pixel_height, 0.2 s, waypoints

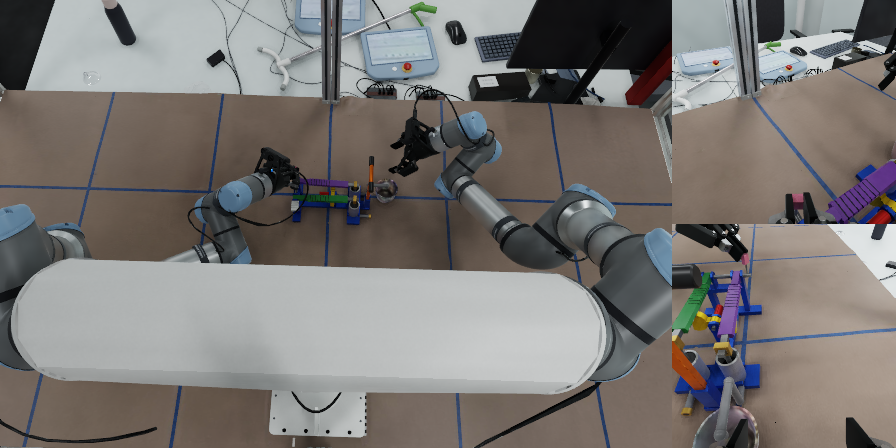R 198 1394 829, -66 75 8, 12 0 99, 87. L -112 1360 766, 44 65 62, 84 -5 -54, 13. Camera 1505, 1 92 40, 100 -1 0

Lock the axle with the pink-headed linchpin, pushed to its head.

R391159111500500500501 L294173134500500500487
